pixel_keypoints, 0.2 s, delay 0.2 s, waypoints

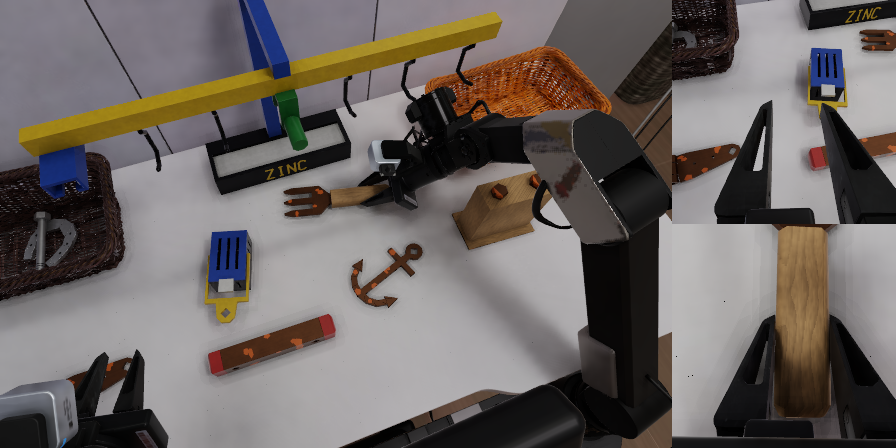R 52 -53 745, -76 34 55, -13 -91 39, 30. L -211 136 410, -12 -61 78, 99 -12 6, 29. Camera 655, 0 -46 -89

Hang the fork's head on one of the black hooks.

R589416463529464480528449465 L265863524332672516286676517
